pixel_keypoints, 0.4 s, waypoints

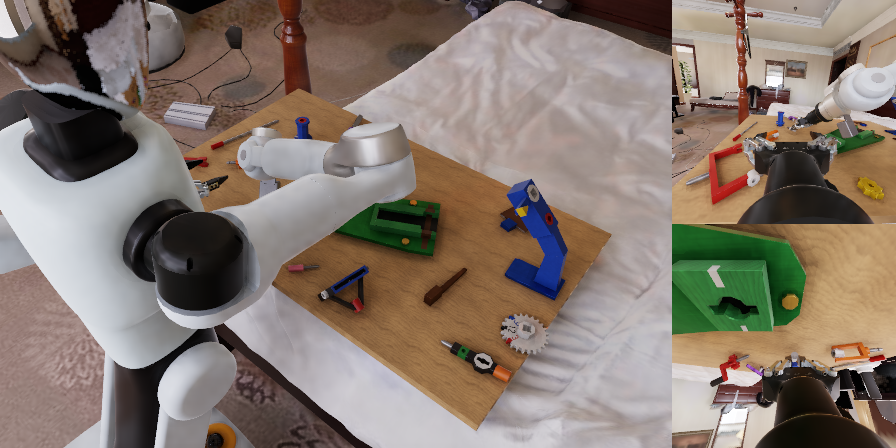R -107 -160 1428, 15 -8 99, -98 -13 14, 16. L -282 -130 1286, 71 -39 59, 70 42 -57, 101. Camera 1003, 0 -72 -70

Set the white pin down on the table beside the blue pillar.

R448410503462414504454411502
